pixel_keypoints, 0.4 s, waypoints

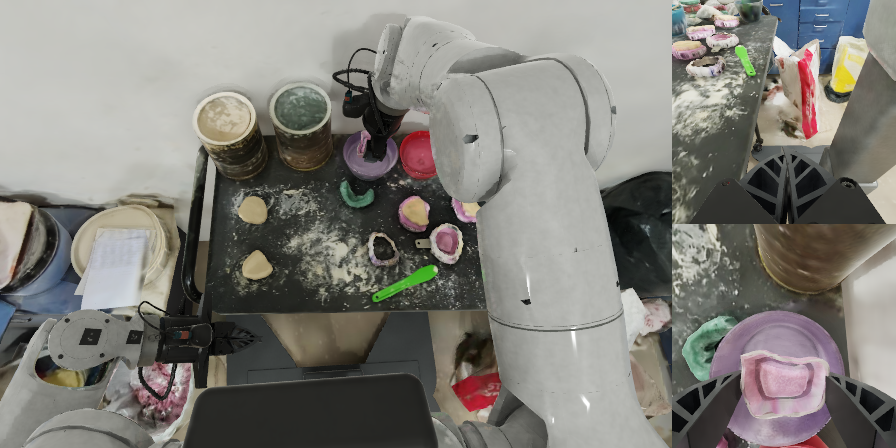R 77 -165 802, -17 32 93, 12 -93 34, 57. L -144 205 676, 82 16 55, 6 94 -35, 0. Camera 784, 0 -35 -94

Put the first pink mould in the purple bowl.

R550365582535419580536398562 L350673500
